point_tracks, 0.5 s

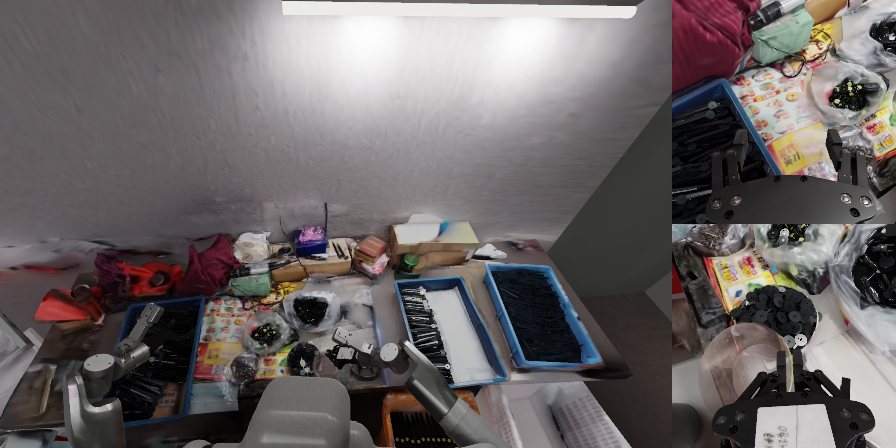R -22 443 1116, -78 17 60, 35 -68 64, 6. L -479 323 1004, 31 -14 94, 92 31 -26, 70. Camera 1218, 4 -70 -71
0: (358.4, 356.1, 1.043)
1: (328.3, 357.1, 1.107)
2: (331.0, 350.1, 1.124)
10: (147.1, 348.5, 0.891)
11: (192.2, 334.6, 0.992)
12: (169.1, 323.3, 1.015)

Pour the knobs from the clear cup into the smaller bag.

0: (369.1, 360.4, 1.070)
1: (338.7, 364.1, 1.128)
2: (340.8, 359.3, 1.143)
